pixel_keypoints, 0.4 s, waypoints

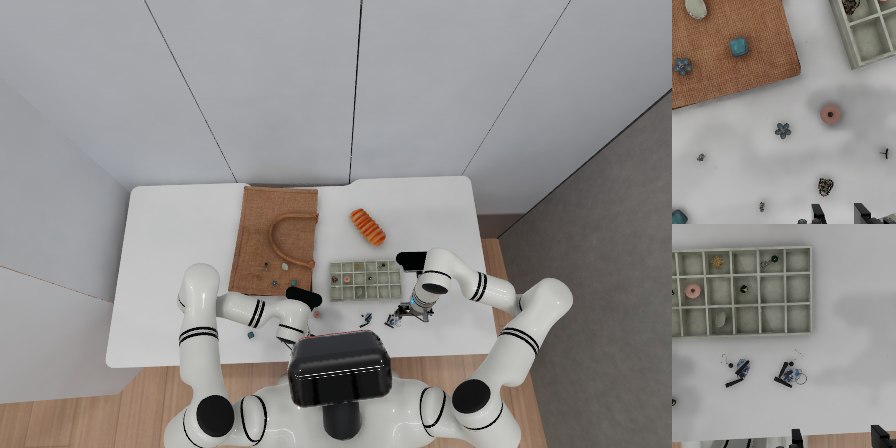R 207 246 1106, 0 45 90, 100 -3 1, 59. L -94 330 1180, 0 35 94, 96 27 -10, 28. Camera 1303, 0 -35 -94

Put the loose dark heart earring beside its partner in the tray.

L465670516475679515463671515
